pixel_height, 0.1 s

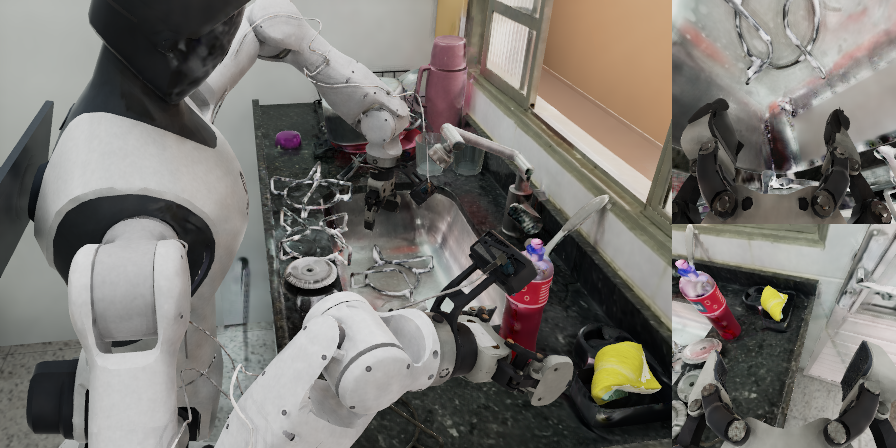R 229 486 526, 86 31 40, 43 -1 -90, 120. L 102 739 1233, -2 100 -2, -50 -3 -87, 88. Camera 906, 0 52 85, 100 0 0

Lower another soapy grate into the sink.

L368201220498523499501
